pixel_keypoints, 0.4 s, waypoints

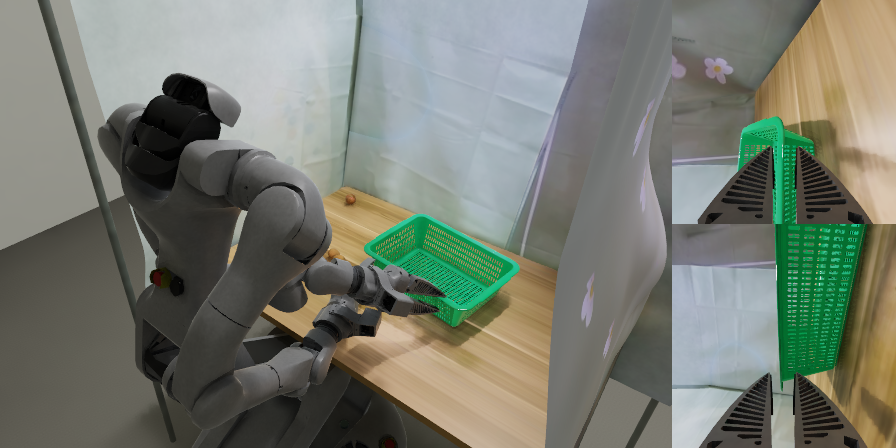R 86 112 1344, 43 -54 72, 2 81 59, 29. L 233 179 1220, 81 25 53, -40 90 19, 28. Camera 951, 0 -83 -56

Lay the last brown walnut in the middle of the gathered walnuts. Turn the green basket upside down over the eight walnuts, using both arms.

R517595519540540514539565517 L568599515601627514611597513
